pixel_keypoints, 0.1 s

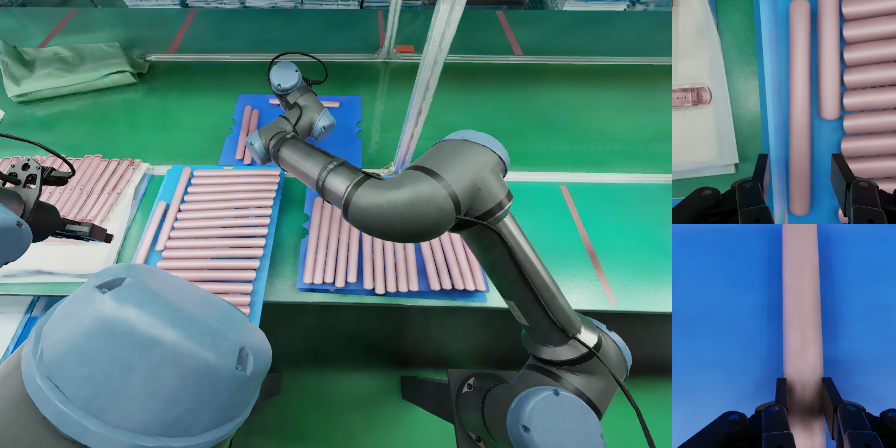R -115 -330 958, 2 6 100, 100 2 -2, 25. L -528 29 601, 3 27 96, 100 8 -5, 44. Camera 733, -1 -46 -89

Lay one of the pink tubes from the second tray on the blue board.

R462340509465363508471363508 L231508586292529570269526569
